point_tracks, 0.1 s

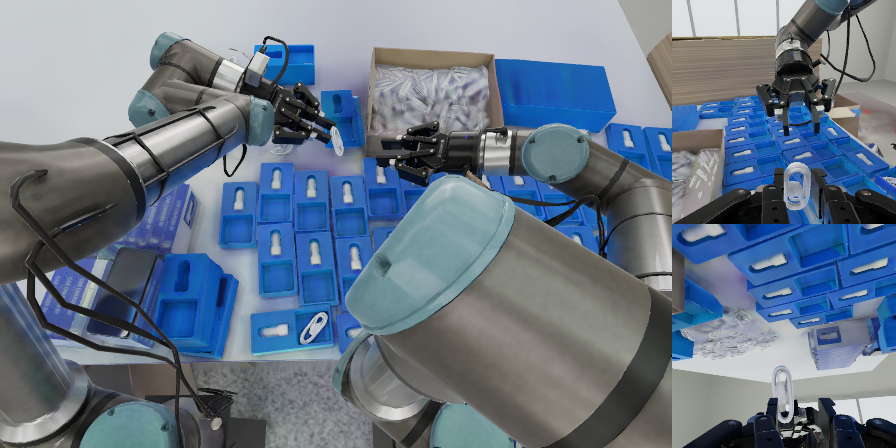R 92 -133 756, -91 -8 40, -29 82 -50, 37. L -18 -176 773, 90 40 20, -29 86 -41, 26. Camera 849, 1 -44 -90
0: (452.0, 152.8, 0.708)
1: (388.8, 141.2, 0.770)
2: (381.9, 163.8, 0.742)
10: (267.5, 102.3, 0.749)
11: (322.7, 140.8, 0.763)
12: (330.0, 122.0, 0.782)

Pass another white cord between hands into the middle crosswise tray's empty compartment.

0: (441.3, 153.0, 0.721)
1: (380.3, 137.8, 0.779)
2: (372.7, 161.1, 0.755)
10: (281.9, 111.7, 0.752)
11: (339.2, 143.5, 0.766)
12: (342.3, 135.4, 0.775)
